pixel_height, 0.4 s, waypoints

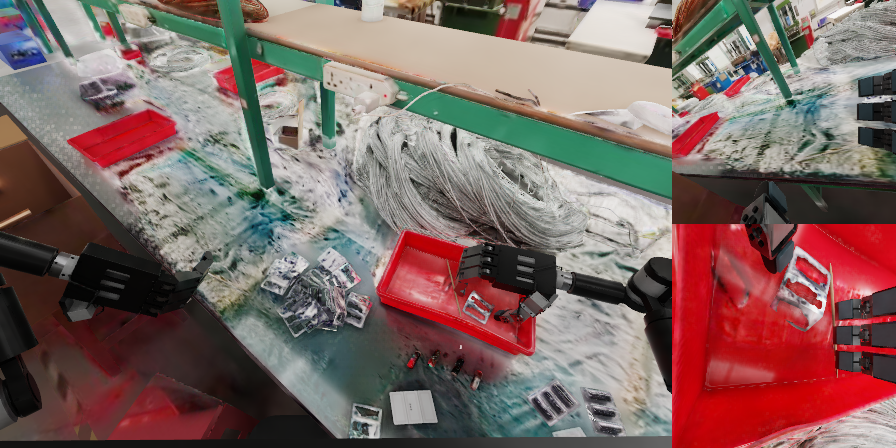R 378 734 428, 5 100 8, 52 5 -85, 81, tips -111 -52 139, -135 -144 138, -110 -163 137, -85 -182 130. L -424 570 421, -31 35 89, 95 5 31, 114, tips -111 41 144, -161 174 130, -136 197 129, -109 215 122. Base. Camera 768, -1 72 70, 100 1 0

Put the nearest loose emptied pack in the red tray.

R488295088502498499499i500500500m500500500r500501500 L147268197t500500500i500500500r500500500 B500500500
